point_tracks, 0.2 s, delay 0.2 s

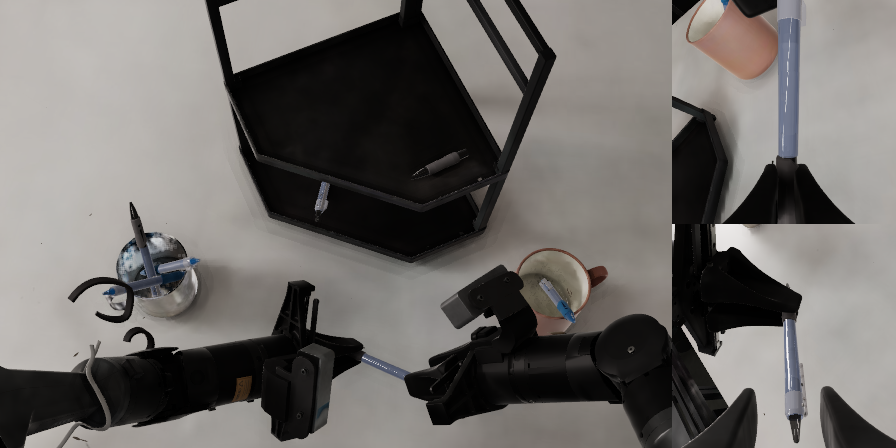R 91 147 841, -69 17 71, 64 -31 70, 36. L 12 135 906, 80 -5 60, -13 96 25, 11. Camera 980, 0 -38 -92
0: (534.5, 368.3, 0.756)
1: (413.1, 387.8, 0.822)
2: (445.7, 362.9, 0.861)
10: (249.0, 370.3, 0.834)
11: (345.7, 366.9, 0.910)
12: (349.6, 339.3, 0.902)

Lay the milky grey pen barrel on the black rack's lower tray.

0: (520.3, 369.8, 0.769)
1: (401.7, 388.3, 0.835)
2: (434.7, 364.0, 0.874)
10: (247.7, 372.4, 0.837)
11: (345.4, 363.6, 0.910)
12: (347.6, 345.8, 0.906)
